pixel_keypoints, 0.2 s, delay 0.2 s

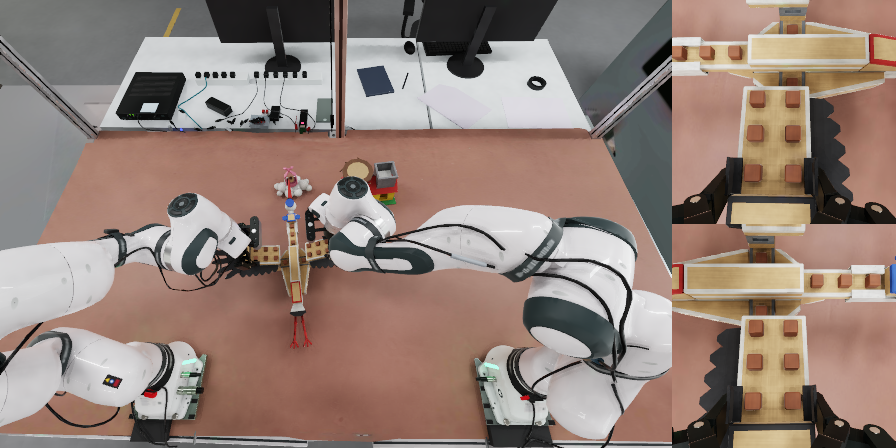R -23 73 964, -18 45 87, -12 -89 44, 71. L -270 98 950, 20 41 89, 12 89 -43, 71. Camera 1046, -1 -44 -90

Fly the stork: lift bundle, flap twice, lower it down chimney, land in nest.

R501509497495544507493522489 L400526500418557510418535491
